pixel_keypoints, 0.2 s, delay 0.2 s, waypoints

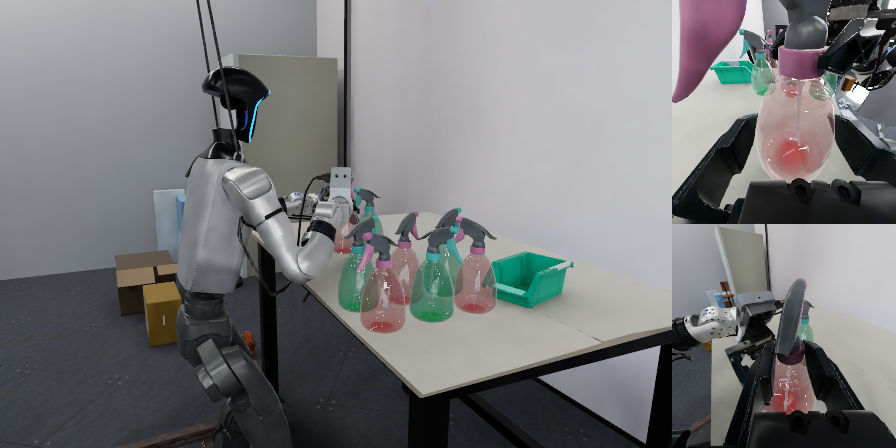R 22 -57 1306, 14 -15 98, 99 4 -13, 30. L 22 -2 1323, 51 34 -79, -85 9 -51, 75. Camera 409, 0 -98 -22

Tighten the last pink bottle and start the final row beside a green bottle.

R502476500505466499512467502 L486477500500500508517497492
